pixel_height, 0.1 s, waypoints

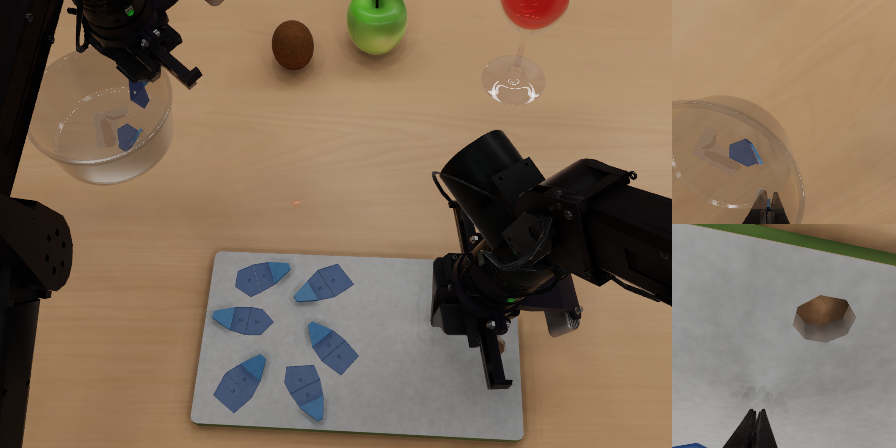R 74 690 269, -33 94 1, 10 5 -99, 0. L -209 595 504, 2 99 17, 72 10 -69, 1. Camera 722, -3 88 48, 100 4 0

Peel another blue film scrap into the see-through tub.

R440319033500500500500 L122063123496500501499
